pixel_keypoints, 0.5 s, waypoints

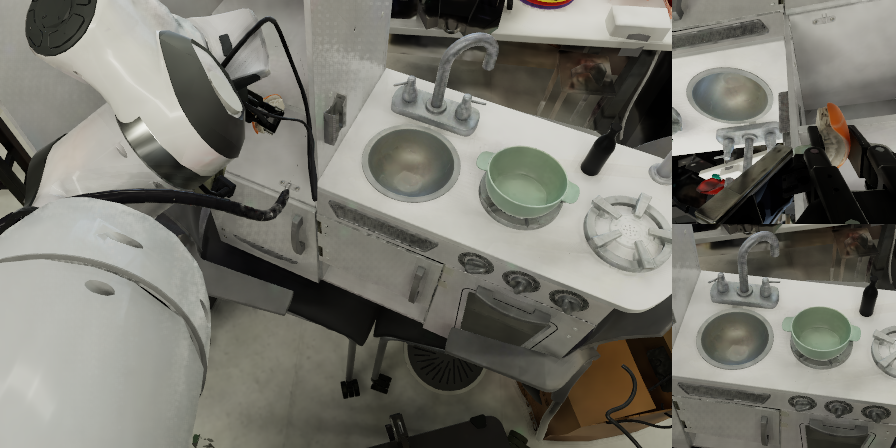R -95 -143 733, 29 3 96, -83 -48 27, 24. Camera 1034, 0 -52 -86

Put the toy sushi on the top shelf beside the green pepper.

R378214602430252588419244580
